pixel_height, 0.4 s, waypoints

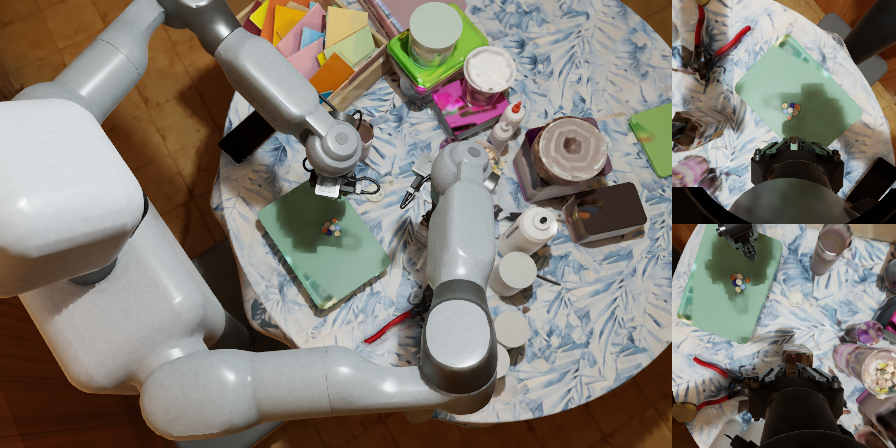R 205 1256 365, 0 100 1, 56 0 83, 20. L -7 1267 421, 0 100 -1, -99 0 17, 13. Camera 1393, 0 96 27, 100 0 0

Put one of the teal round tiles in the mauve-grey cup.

R367236128499450500502 L353139135501499500494
